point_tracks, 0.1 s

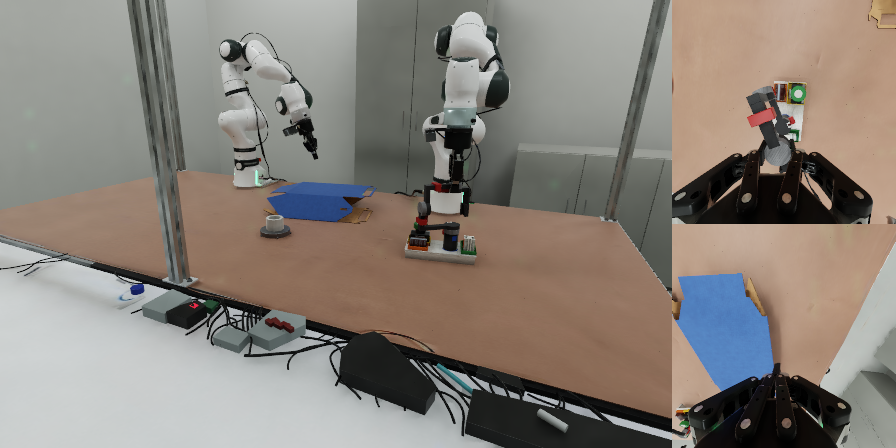R -97 -317 1840, 33 92 20, 28 -30 91, 0. L 347 -106 1146, 0 96 27, 19 -27 94, 41. Camera 487, 0 -95 -32
0: (306.8, 132.0, 1.815)
1: (314.8, 157.0, 1.830)
2: (316.2, 156.4, 1.849)
10: (457.4, 146.3, 1.113)
11: (453.1, 185.9, 1.175)
12: (455.1, 189.7, 1.117)

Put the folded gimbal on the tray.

0: (306.8, 132.0, 1.815)
1: (314.8, 157.0, 1.831)
2: (316.2, 156.4, 1.849)
10: (457.4, 145.5, 1.121)
11: (454.2, 186.1, 1.164)
12: (453.1, 187.3, 1.146)
